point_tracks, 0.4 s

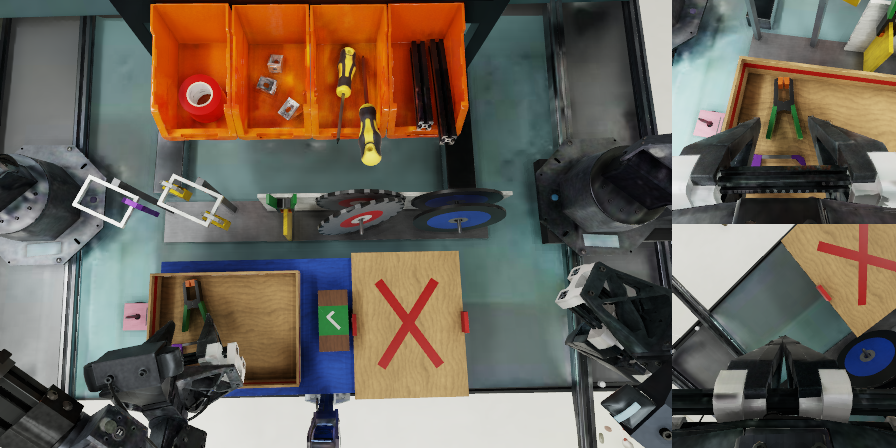R 270 129 433, -18 35 92, -76 -64 9, 0. L -202 141 535, -14 -58 80, 98 -18 4, 47. Camera 682, 2 -16 -99
0: (687.5, 328.2, 0.322)
1: (585.5, 345.3, 0.432)
2: (570.8, 333.4, 0.433)
10: (172.3, 409.6, 0.439)
11: (213.7, 321.3, 0.537)
12: (165.1, 330.6, 0.534)

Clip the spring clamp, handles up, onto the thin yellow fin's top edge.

0: (687.4, 328.1, 0.323)
1: (585.6, 345.4, 0.432)
2: (570.9, 333.5, 0.434)
10: (180.3, 406.1, 0.457)
11: (219.3, 321.3, 0.555)
12: (171.2, 330.4, 0.552)
